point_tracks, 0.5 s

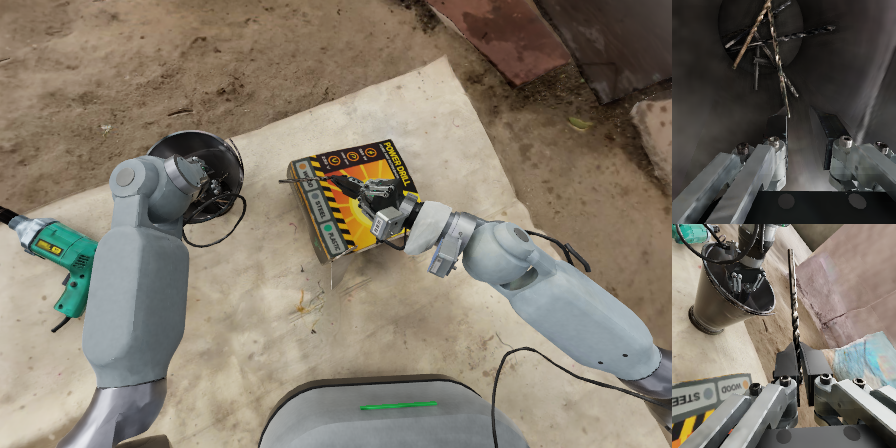R 0 -81 538, -86 -44 25, 20 -75 -63, 6. L -293 -116 706, -11 -23 97, -45 -85 -25, 19. Camera 852, 12 -18 -98
0: (395.8, 207.9, 0.509)
1: (334.7, 185.7, 0.546)
2: (337.6, 173.9, 0.530)
10: (196.6, 180.1, 0.590)
11: (209.6, 168.7, 0.702)
12: (218.7, 183.2, 0.711)

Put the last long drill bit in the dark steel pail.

0: (388.9, 203.6, 0.506)
1: (328.3, 179.0, 0.539)
2: (330.6, 169.7, 0.527)
10: (185.5, 168.6, 0.525)
11: (198.7, 153.1, 0.633)
12: (214.4, 178.1, 0.649)
